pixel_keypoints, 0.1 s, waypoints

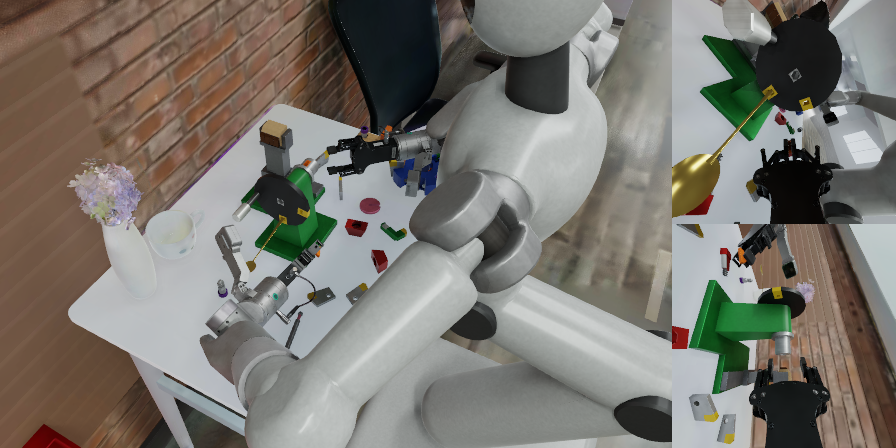R -2 -136 1252, -96 21 -18, 0 -67 -74, 50. L -48 54 1166, 46 -47 75, 52 -54 -66, 5. Camera 983, 0 -68 -73

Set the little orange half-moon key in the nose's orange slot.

R552389500499423500499386500 L441597500475540501471549498
